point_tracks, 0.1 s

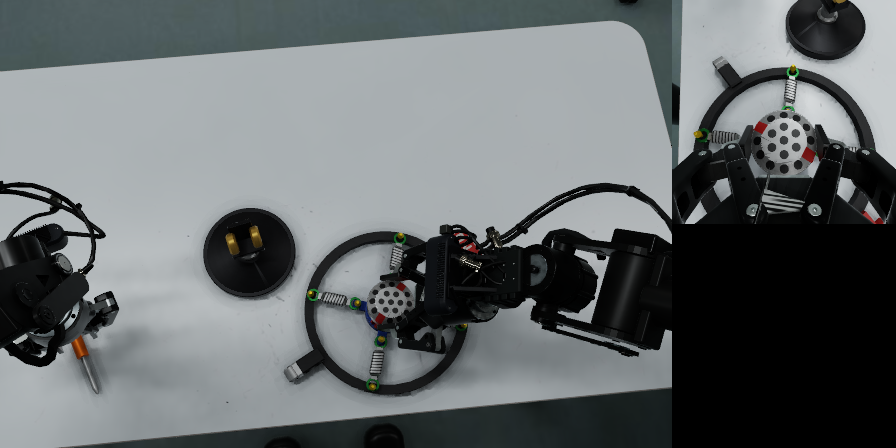R 67 106 990, -64 18 75, 8 -95 29, 63. L -351 153 1000, -14 35 93, 89 -37 27, 44. Camera 1044, 0 -29 -96
0: (454.8, 293.7, 0.900)
1: (384.6, 334.3, 0.978)
2: (388.5, 272.8, 1.003)
10: (56.2, 316.4, 0.889)
11: (98.3, 328.0, 1.009)
12: (51.7, 347.7, 0.991)

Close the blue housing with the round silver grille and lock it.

0: (454.8, 293.6, 0.900)
1: (385.6, 319.1, 0.984)
2: (387.6, 287.4, 0.997)
10: (58.0, 316.8, 0.890)
11: (97.8, 328.7, 1.010)
12: (51.4, 347.2, 0.992)
